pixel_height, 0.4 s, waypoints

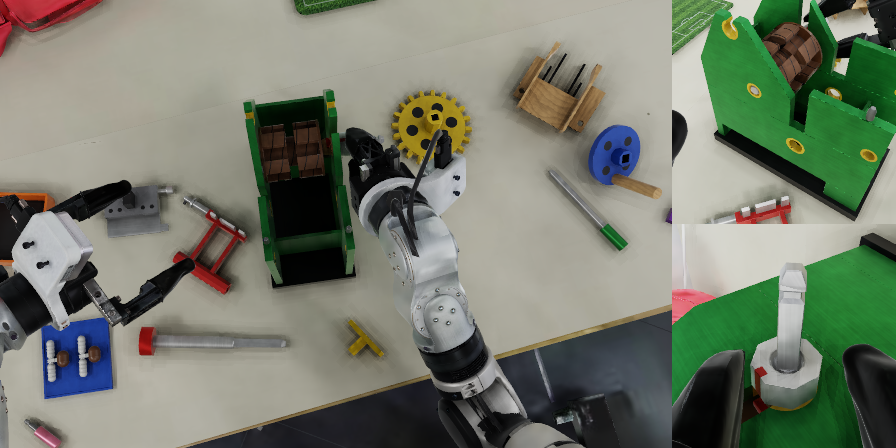R 19 711 266, -33 54 77, 9 83 -55, 36. L -167 606 153, 72 32 61, 64 0 -76, 81. Camera 835, 0 97 25, 100 0 0

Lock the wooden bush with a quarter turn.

R393148159535515466506 L148229229500500500501
